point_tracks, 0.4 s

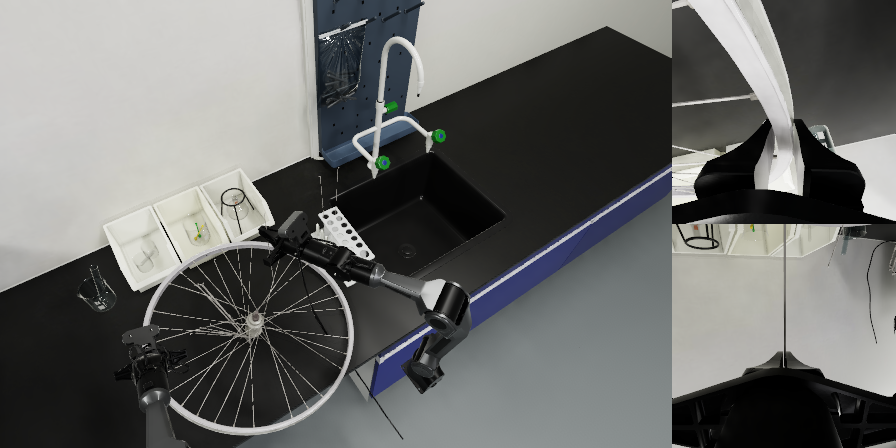R -180 18 1112, -87 -34 35, -49 62 -61, 1. L -476 349 1126, -40 12 91, -88 23 -42, 14. Camera 1235, 0 -62 -79
0: (304.8, 248.6, 1.070)
1: (266.7, 228.7, 1.119)
2: (261.7, 234.1, 1.106)
10: (149.1, 370.0, 1.017)
11: (141.2, 364.0, 1.119)
12: (155.5, 359.2, 1.133)

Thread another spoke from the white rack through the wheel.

0: (288.9, 261.0, 1.056)
1: (247.3, 243.7, 1.095)
2: (243.0, 249.2, 1.081)
10: (149.1, 370.0, 1.017)
11: (142.3, 363.6, 1.120)
12: (154.4, 359.5, 1.132)
